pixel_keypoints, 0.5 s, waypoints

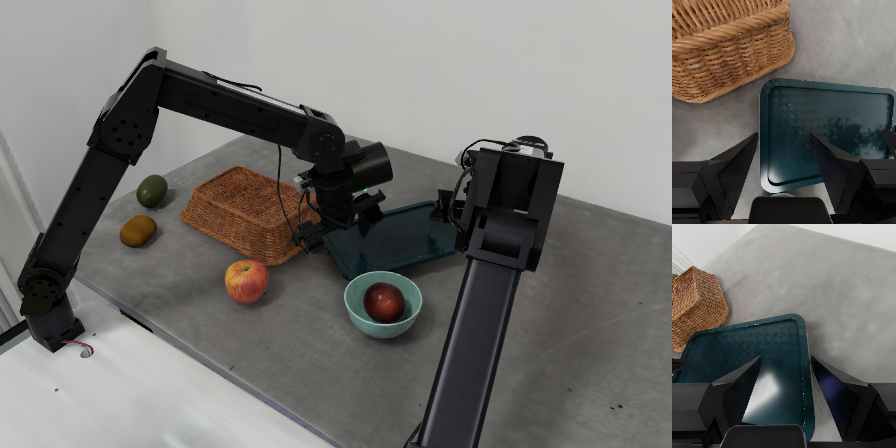R 217 -12 929, -45 25 85, 89 2 46, 66. L 16 33 868, 13 55 82, 89 -44 16, 67. Camera 585, -1 -82 -58

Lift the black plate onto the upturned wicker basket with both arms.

R653465502590491499621494499 L501467500530511498491541500
